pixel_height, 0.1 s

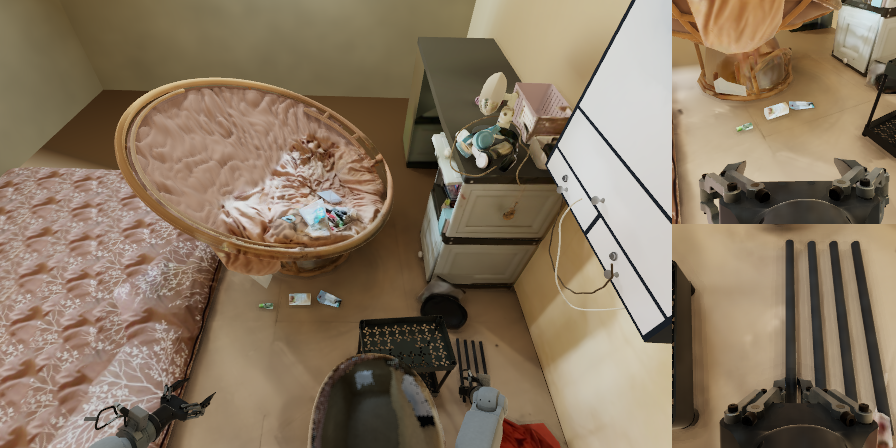R 507 1476 494, 5 89 46, 99 0 -12, 12. L -399 1096 372, 37 57 74, 90 -2 -43, 97. Camera 1489, 0 73 69, 100 0 0

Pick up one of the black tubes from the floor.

R464387023500500500488
